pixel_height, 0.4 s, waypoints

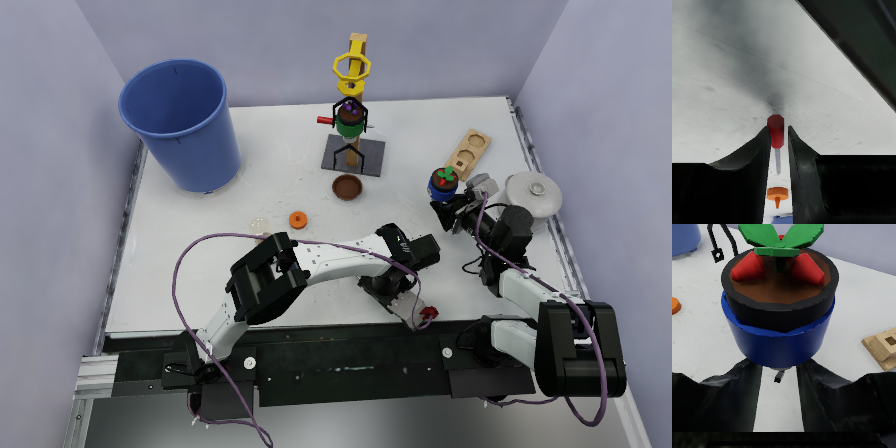R 237 804 490, -57 8 82, 82 0 57, 31. L 81 920 317, 3 100 -6, -72 -2 -69, 13. Camera 957, 0 88 47, 100 0 0

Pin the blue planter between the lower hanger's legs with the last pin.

R440200153500500500469 L369276068504464488487
